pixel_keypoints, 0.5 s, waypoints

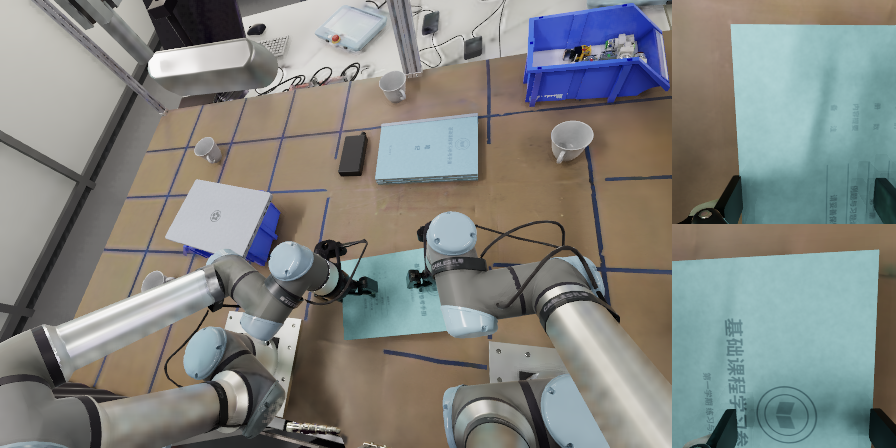R 248 149 834, 20 44 87, 98 -11 -16, 88. L 57 186 897, 48 38 79, 88 -23 -42, 88. Camera 927, -34 -41 -84

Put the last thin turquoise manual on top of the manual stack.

R608543517582573515627568516 L504564516543579515509588512
